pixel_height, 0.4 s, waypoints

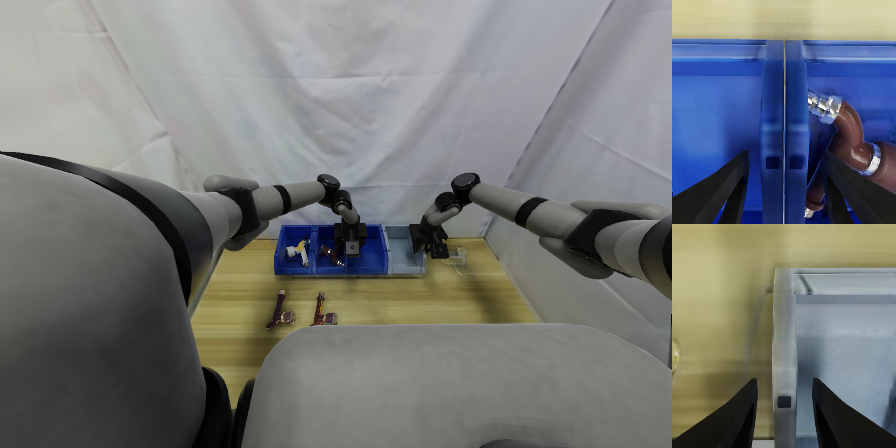R 284 556 407, 0 99 -11, -100 0 0, 35. L 41 552 408, -1 99 -15, -100 -1 -1, 46. Base. Camera 617, 0 72 69, 100 1 0

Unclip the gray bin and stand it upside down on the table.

R420250063500500500465 L349249065500500500455 B500500500
